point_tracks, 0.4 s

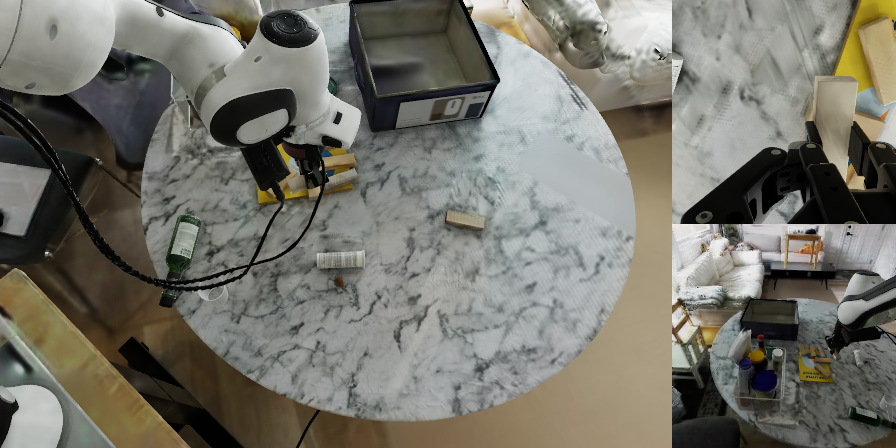R -52 -87 810, -1 41 91, -45 -82 36, 25. Camera 774, 1 -46 -89
0: (305.0, 139.8, 0.701)
1: (313.3, 186.9, 0.802)
2: (303.3, 168.4, 0.818)

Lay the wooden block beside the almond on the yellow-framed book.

0: (295.3, 100.1, 0.783)
1: (300.0, 145.5, 0.886)
2: (298.5, 137.7, 0.895)
